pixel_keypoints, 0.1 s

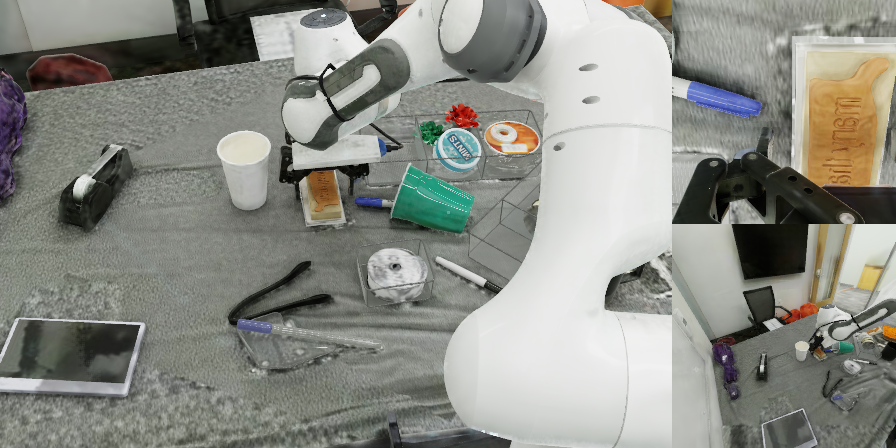R -21 -51 1345, 0 71 70, -99 9 -9, 83. Camera 924, 0 -71 -71

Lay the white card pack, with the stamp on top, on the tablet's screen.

R484385509514461508456470508
